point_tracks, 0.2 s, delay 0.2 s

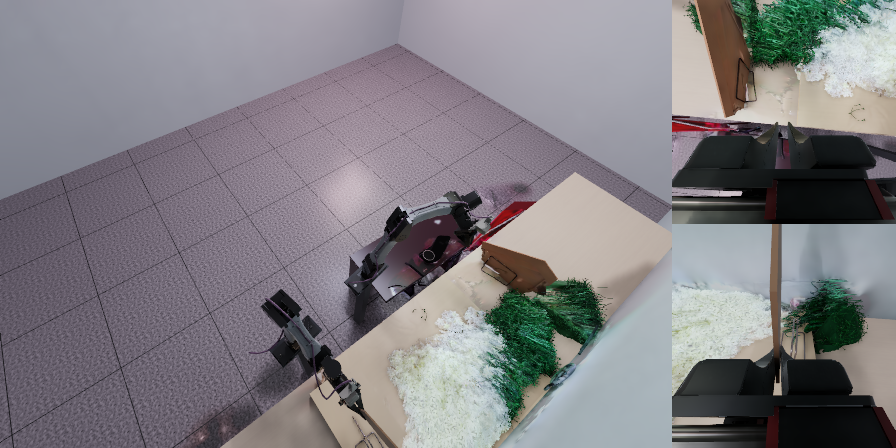R 98 657 1073, 65 64 -40, -76 53 -38, 5. L 589 85 1381, 54 83 13, -74 54 -39, 14. Camera 1431, 0 -57 -82
0: (341.4, 386.1, 1.121)
1: (367.2, 413.1, 1.078)
2: (362.0, 418.6, 1.069)
10: (456.4, 220.5, 1.365)
11: (467.4, 245.5, 1.375)
12: (471.9, 241.1, 1.388)

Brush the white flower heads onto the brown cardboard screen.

0: (338.4, 389.6, 1.148)
1: (359.9, 419.7, 1.106)
2: (355.3, 423.5, 1.099)
10: (456.3, 220.6, 1.365)
11: (467.3, 245.5, 1.375)
12: (471.8, 241.1, 1.388)
